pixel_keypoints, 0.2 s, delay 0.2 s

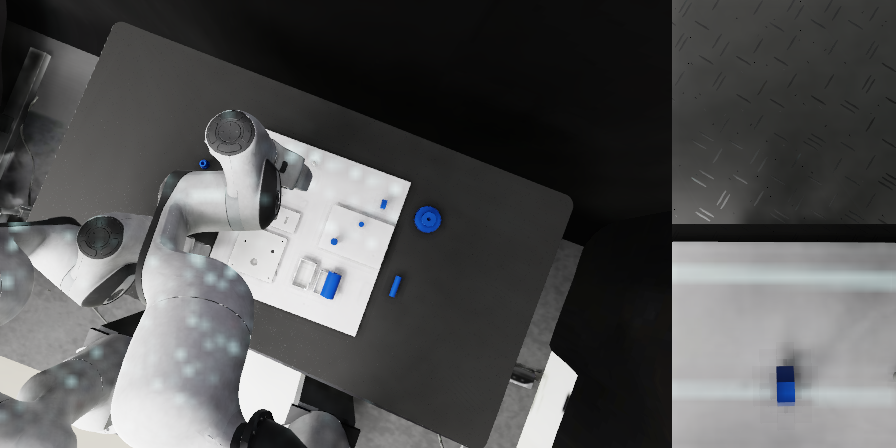R -146 -114 821, 1 5 100, 94 35 -3, 38. L -374 34 892, 0 4 100, 94 35 -2, 11. Camera 910, 0 -5 -100

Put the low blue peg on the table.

R420404496418415496446431497 L316523505346525504337521504
